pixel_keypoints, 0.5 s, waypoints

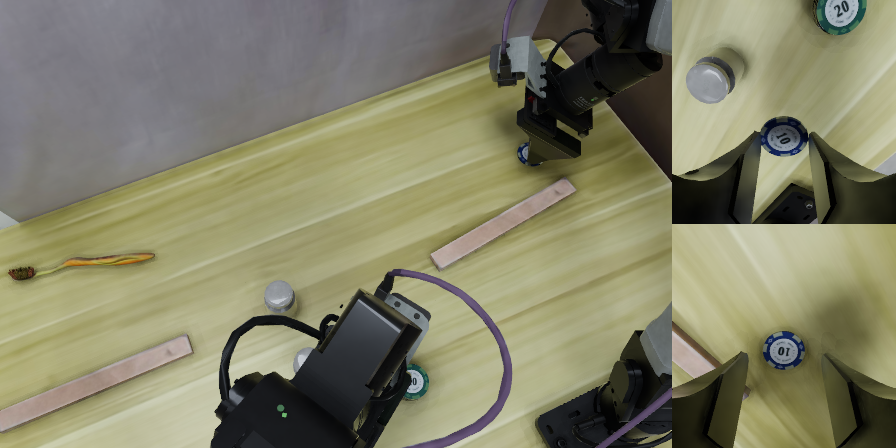R 278 -122 790, -48 30 82, 19 -88 43, 60. L 2 200 584, 20 14 97, 84 49 -24, 39. Camera 702, 0 -43 -90

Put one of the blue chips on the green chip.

R771309500695404501698339499 L567800478594784487553747480
